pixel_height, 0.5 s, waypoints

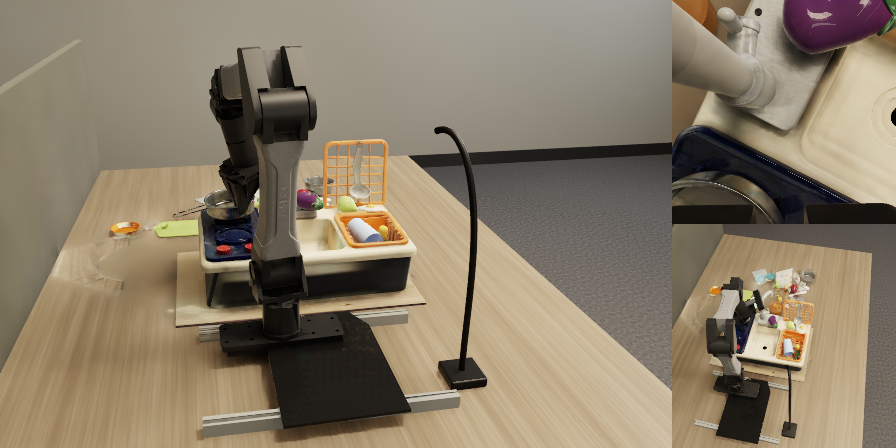R -180 449 1161, 18 95 27, 64 10 -76, 1. Camera 597, 0 38 92, 100 -1 0

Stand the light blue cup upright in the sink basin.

R240209146500500501520
